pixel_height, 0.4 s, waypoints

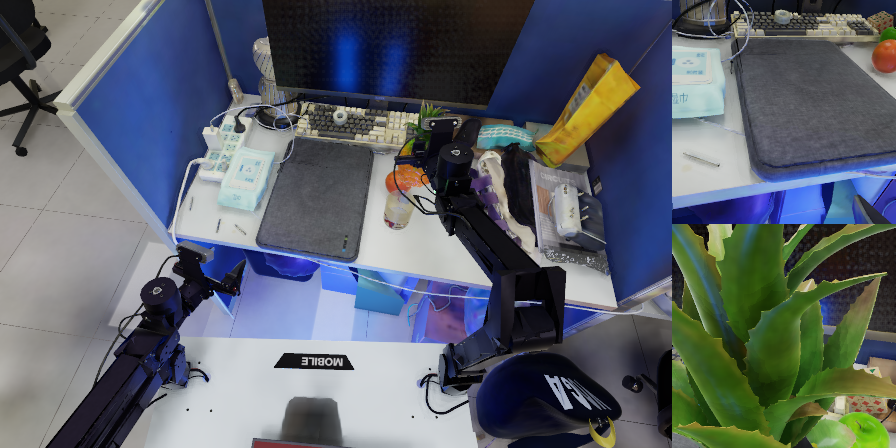R 206 619 616, -13 17 98, 99 3 13, 19. L -252 755 372, 44 24 87, 90 -12 -42, 88. Camera 883, 0 85 52, 100 0 0

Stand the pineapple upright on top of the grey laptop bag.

R382134257497485503481
